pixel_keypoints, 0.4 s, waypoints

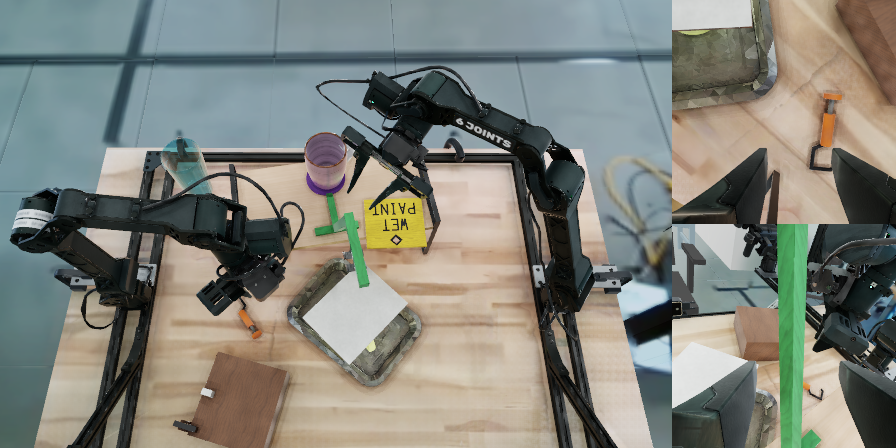R 47 -50 880, -59 80 -6, -80 -59 -2, 44. L -152 118 939, 17 53 83, -72 64 -26, 34. Camera 1072, -1 -43 -91

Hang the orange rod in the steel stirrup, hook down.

R565379500542476500511441500 L395596581396642577420614579
